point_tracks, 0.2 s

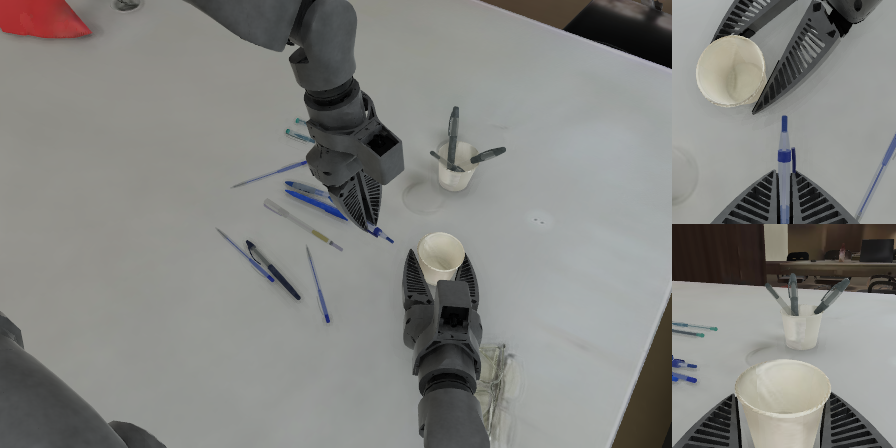R 153 57 945, 8 -58 81, 100 7 -5, 69. L 44 -6 928, 21 64 74, -74 60 -31, 8. Camera 825, 0 -59 -81
0: (442.0, 317.8, 0.848)
1: (407.8, 259.6, 0.947)
2: (467.2, 263.9, 0.943)
10: (350.8, 162.3, 0.839)
11: (359.1, 225.9, 0.923)
12: (372.9, 214.4, 0.932)

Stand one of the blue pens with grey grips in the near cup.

0: (442.1, 317.8, 0.848)
1: (409.3, 259.7, 0.947)
2: (465.7, 263.8, 0.943)
10: (346.3, 161.5, 0.832)
11: (368.6, 227.1, 0.908)
12: (380.4, 216.4, 0.915)
